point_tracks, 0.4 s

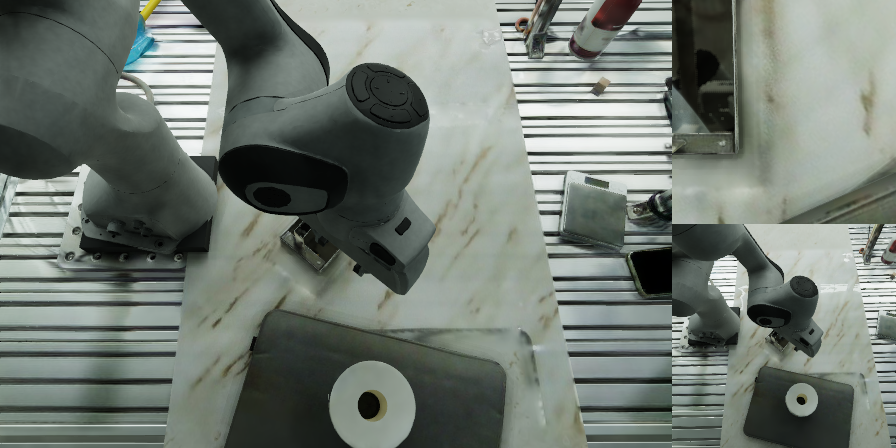R 8 37 586, -11 49 86, 77 59 -24, 51. Camera 709, -1 -38 -92
0: (356.1, 204.3, 0.483)
1: (321.8, 235.9, 0.595)
2: (363.2, 268.4, 0.578)

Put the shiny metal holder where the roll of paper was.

0: (348.9, 150.6, 0.531)
1: (312.3, 194.8, 0.636)
2: (351.7, 225.3, 0.617)
